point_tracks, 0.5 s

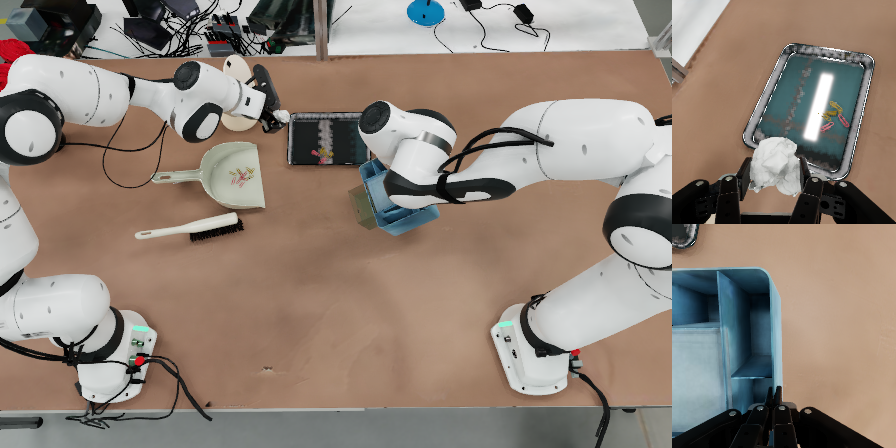R 220 -106 1098, 43 25 87, 86 -40 -32, 3. L -167 -308 1236, 44 4 90, 36 91 -22, 51. Camera 1141, 0 -41 -91
0: (407.9, 165.6, 0.995)
1: (417.1, 184.7, 1.102)
2: (425.5, 180.9, 1.095)
10: (252.9, 105.6, 1.128)
11: (282.4, 128.2, 1.228)
12: (274.3, 107.5, 1.244)

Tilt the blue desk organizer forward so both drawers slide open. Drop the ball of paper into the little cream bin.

0: (400.8, 163.4, 0.989)
1: (412.0, 183.8, 1.094)
2: (419.5, 180.7, 1.087)
10: (212.0, 106.8, 1.091)
11: (244.4, 124.1, 1.194)
12: (242.9, 113.8, 1.198)
